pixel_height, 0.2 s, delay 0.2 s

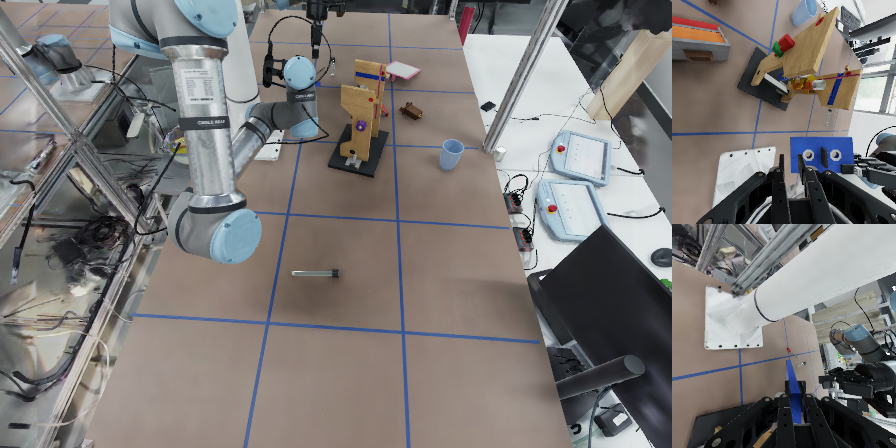R -128 656 1040, -13 57 81, 16 -79 59, 15. L -73 667 1216, -6 81 -59, 15 -57 -81, 23. Camera 1008, 0 82 58, 100 0 0

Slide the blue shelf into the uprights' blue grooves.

R308081309503491493485 L315055341500500500500
